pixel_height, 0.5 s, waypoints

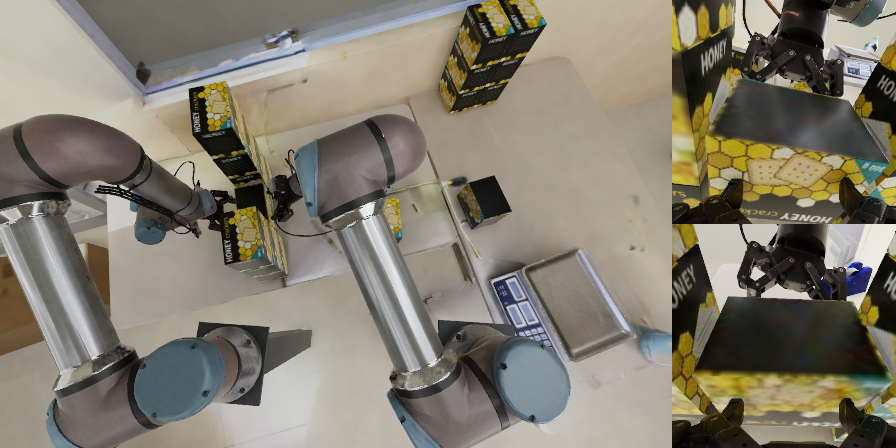R -270 1034 383, -68 73 -12, -21 -4 98, 88. L -371 1034 358, 82 57 4, 19 -21 -96, 88. Camera 1175, -4 96 29, 100 4 0

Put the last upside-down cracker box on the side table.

R265202186501500501500 L237209185500500499500
